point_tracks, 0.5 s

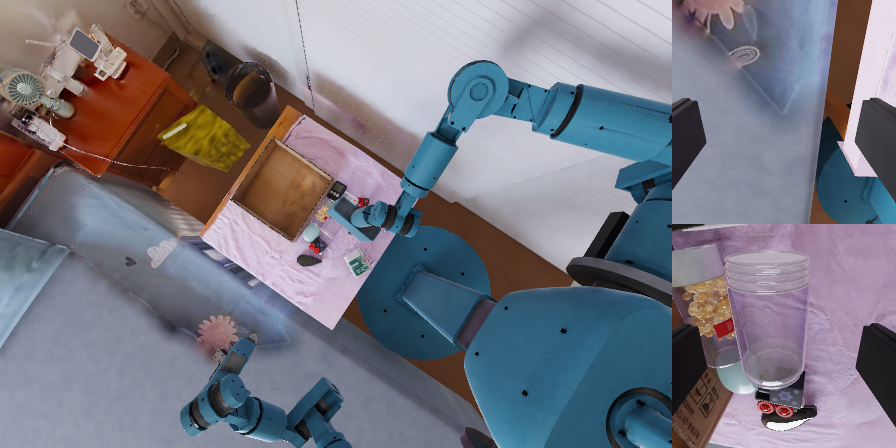R 20 -3 970, -25 7 96, 76 63 15, 72. L -258 359 847, -2 4 100, 53 -85 4, 72. Camera 1052, 0 -5 -100
0: (354.0, 220.0, 0.854)
1: (331.1, 214.0, 0.963)
2: (353.2, 232.2, 0.977)
10: (228.2, 373.4, 0.727)
11: (251.7, 339.6, 0.849)
12: (233.6, 368.4, 0.845)

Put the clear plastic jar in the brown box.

0: (351.4, 220.4, 0.863)
1: (329.9, 215.0, 0.972)
2: (350.0, 231.7, 0.986)
10: (227.5, 373.3, 0.725)
11: (251.1, 339.3, 0.847)
12: (233.0, 368.2, 0.843)
